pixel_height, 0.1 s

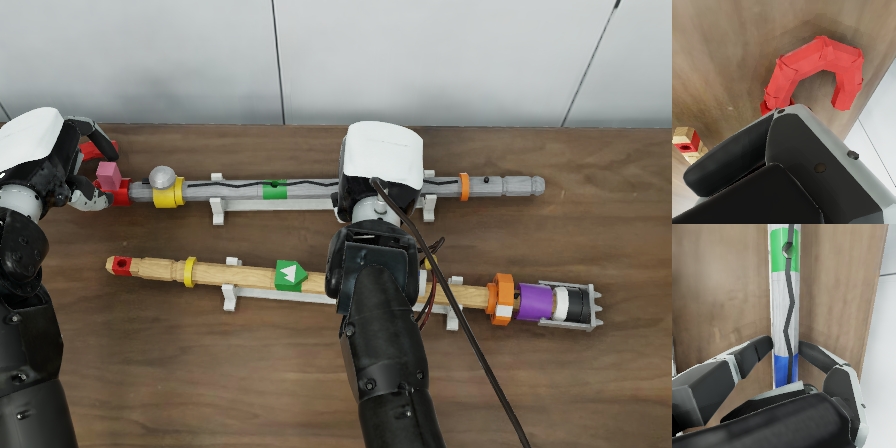R 10 816 463, -15 98 15, -1 -15 99, 22, tips -1 136 179, -6 174 176, -16 123 109, -30 128 112, -51 130 118. L -253 777 460, 52 85 11, -1 -12 99, 40, tips 49 131 169, 45 190 164, 39 129 100, 54 130 101, 76 130 103. Camera 844, 0 89 46, 100 0 0

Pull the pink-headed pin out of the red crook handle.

R342191029500500500478t500500500i500499500m500500500 L109176066501500500499t500501500i500500500
